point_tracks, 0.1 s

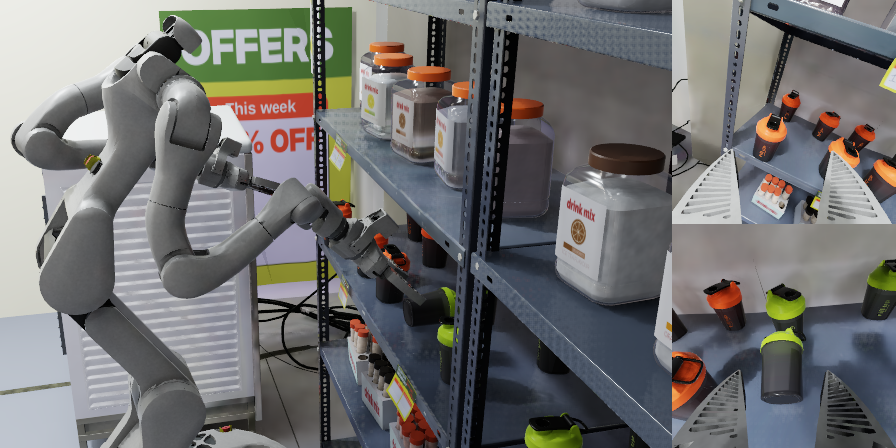R 175 147 1808, 69 56 46, 25 42 -87, 103. L -155 -91 2160, 85 26 46, 48 2 -88, 118. Camera 862, 0 -94 -34
0: (377.0, 259.7, 1.752)
1: (402.7, 274.8, 1.862)
2: (420.5, 300.7, 1.754)
10: (241.0, 179.0, 2.105)
11: (290.8, 190.6, 2.100)
12: (270.1, 191.7, 2.221)

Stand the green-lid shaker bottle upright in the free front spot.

0: (377.3, 259.7, 1.751)
1: (403.0, 274.9, 1.860)
2: (420.8, 300.7, 1.753)
